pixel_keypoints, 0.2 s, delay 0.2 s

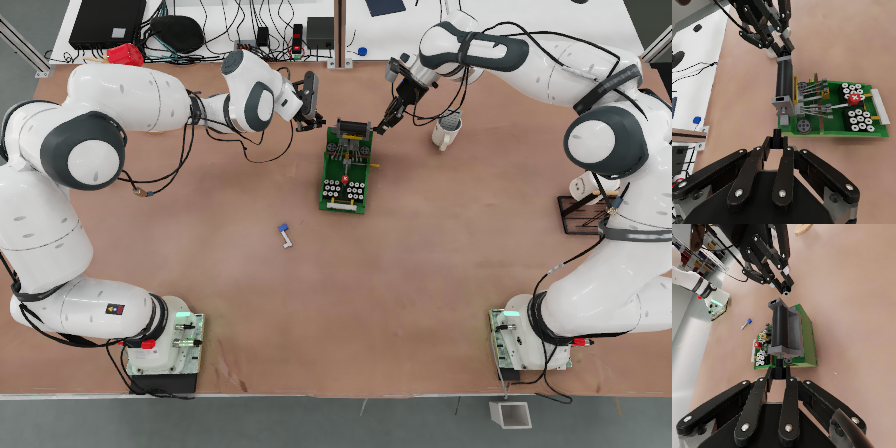R 142 -296 1058, -52 61 60, 11 -65 76, 24. L -58 -324 1077, 51 14 85, -9 99 -10, 24. Camera 1054, -1 -35 -94

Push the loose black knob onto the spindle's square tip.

R570310500545360507546356490 L456324491480354492481345489
